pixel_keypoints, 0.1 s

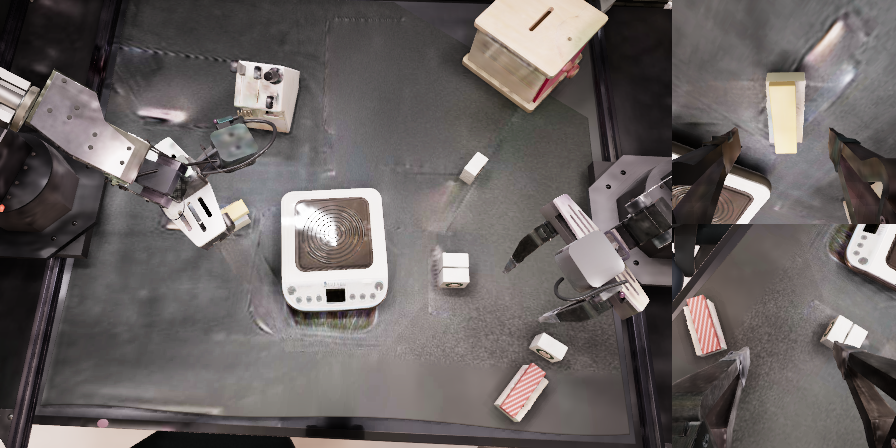R 241 84 681, -57 55 61, -54 -81 23, 64. L -176 -17 779, 17 23 96, -53 -80 29, 64. Camera 800, 0 -33 -94

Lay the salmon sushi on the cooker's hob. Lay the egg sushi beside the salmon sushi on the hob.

R775567479723685491674605491 L339445500364448500391517501
